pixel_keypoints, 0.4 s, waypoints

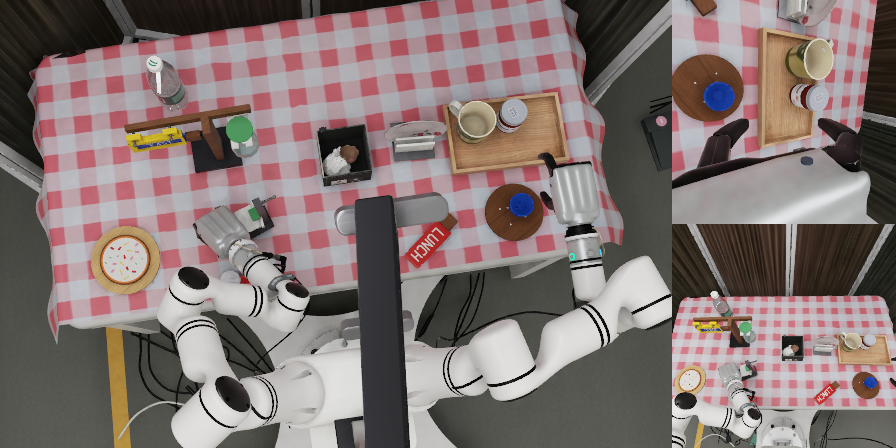R 404 -94 1630, -27 -34 90, -14 -91 -38, 68, tips 3 58 131, 4 143 138, -8 89 82, -26 88 79, -46 93 78. L -228 20 1806, 1 17 99, -62 -77 14, 62, tips -3 55 133, -3 136 141, 9 85 83, 27 86 78, 45 93 75. Camera 1814, 0 -17 -99

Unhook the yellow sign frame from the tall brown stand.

R738456500707462501705395499t500500500i500500500l500500500 L355497473364479477400521468t500495500i499505500
